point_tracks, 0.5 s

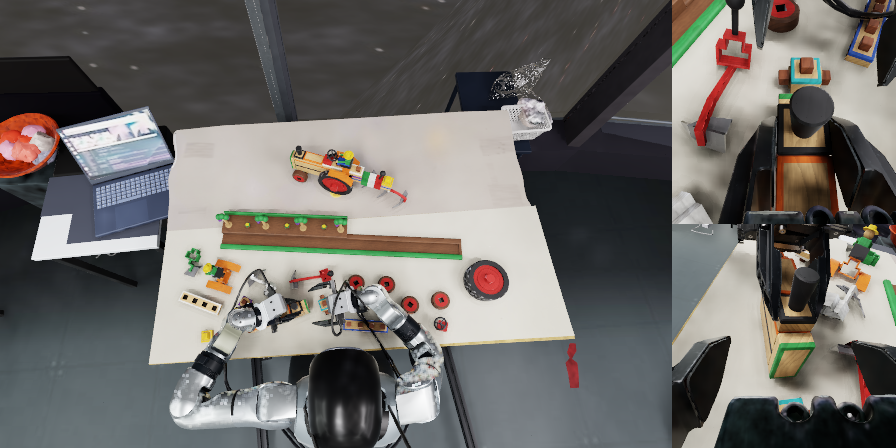R -60 222 925, -93 22 30, -17 -97 17, 83. L -112 230 937, 77 -5 64, 35 87 -36, 31. Camera 1031, -2 -37 -93
0: (355.6, 299.0, 0.889)
1: (317.0, 325.0, 0.916)
2: (310.9, 286.8, 0.934)
10: (255.3, 317.4, 0.860)
11: (298.2, 316.6, 0.928)
12: (292.5, 299.0, 0.946)

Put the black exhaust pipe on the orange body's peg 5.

0: (355.7, 299.0, 0.889)
1: (317.0, 325.1, 0.916)
2: (310.9, 286.7, 0.934)
10: (255.4, 317.2, 0.860)
11: (299.2, 320.0, 0.924)
12: (291.7, 296.0, 0.949)
